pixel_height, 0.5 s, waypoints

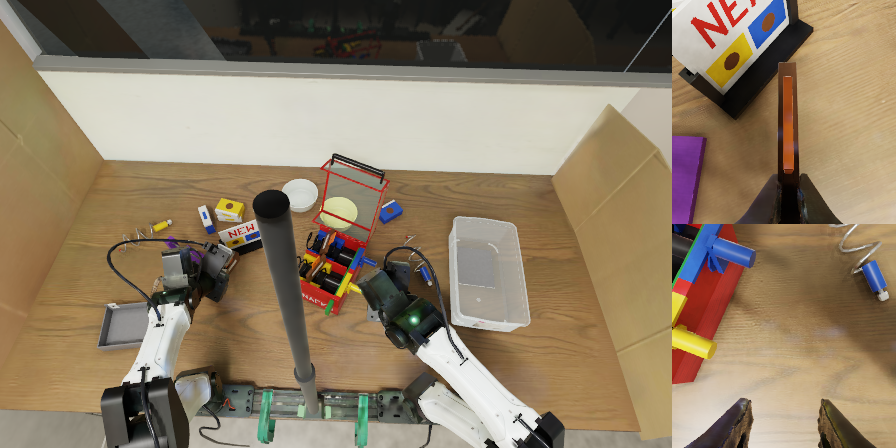R 140 821 319, 7 82 56, 99 -1 -10, 33. L -280 892 415, 22 73 64, 89 11 -43, 9. Camera 1008, 2 84 54, 100 -2 0

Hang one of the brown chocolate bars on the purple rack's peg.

R389298188500500500501 L202274093498507487491
